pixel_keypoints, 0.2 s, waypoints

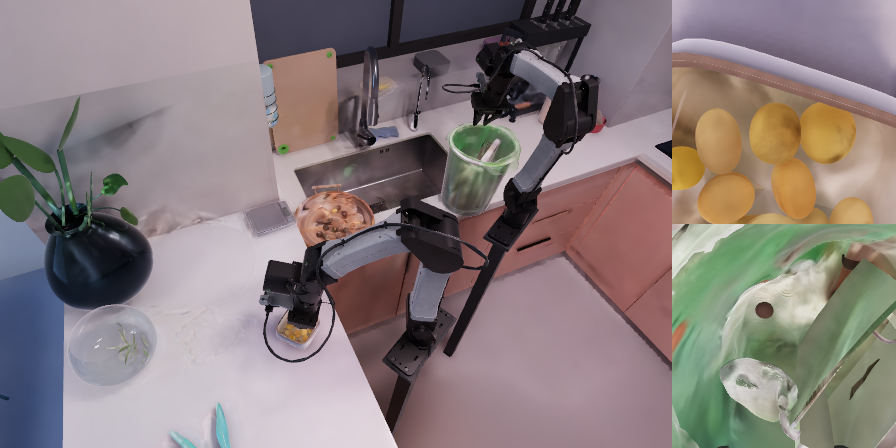R 449 -320 1294, -6 50 86, 100 2 6, 29. L -86 237 1013, -20 62 76, 15 -74 65, 21. Camera 969, 0 -65 -76

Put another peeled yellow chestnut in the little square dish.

R658303500636347500650348500 L471607500466630502462656497
